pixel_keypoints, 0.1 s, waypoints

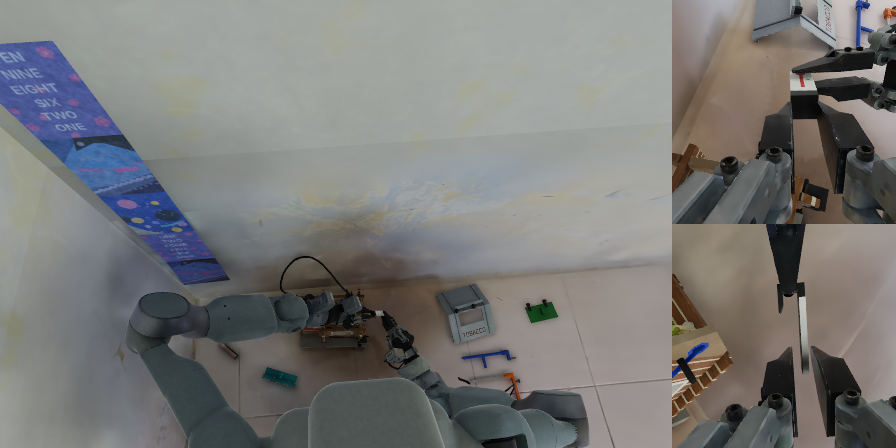R 150 284 1351, -49 -80 36, 55 -60 -59, 12. L 107 277 1327, 78 14 62, 29 79 -54, 15. Camera 1572, -1 -41 -91

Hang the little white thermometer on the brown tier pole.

R572696494547649497556639493 L505634500536639503534630497
